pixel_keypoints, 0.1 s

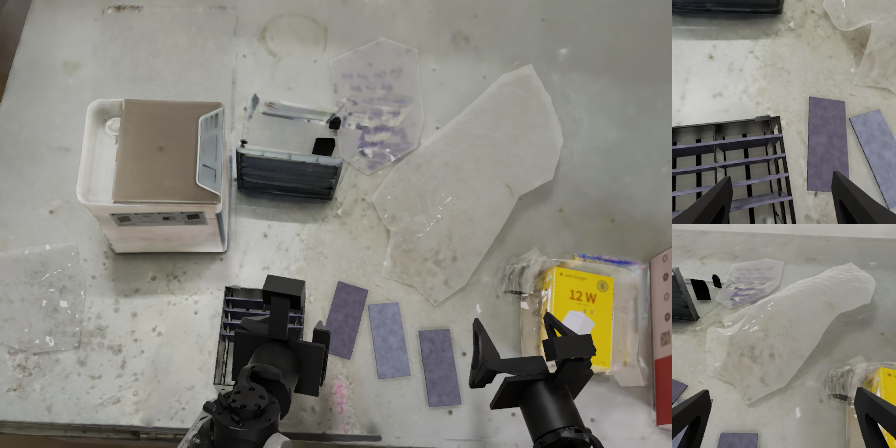R 219 125 734, -14 -72 67, 99 -5 16, 90. L -52 129 755, 16 -32 94, 98 16 -11, 59. Camera 840, 13 -39 -91

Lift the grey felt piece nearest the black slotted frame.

R714785498637653499717643498 L461712516507646519444628511
